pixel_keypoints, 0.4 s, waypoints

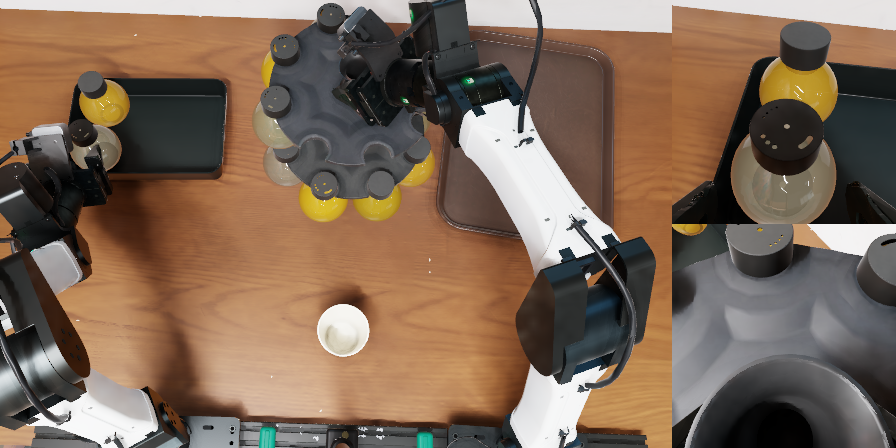R 24 -201 784, -62 -24 75, 60 -76 25, 56. L -402 -108 876, -11 -70 71, 99 -12 4, 59. Camera 905, 2 -33 -94

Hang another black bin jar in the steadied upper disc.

R578295499506311503529268497 L226447512270368510217375509
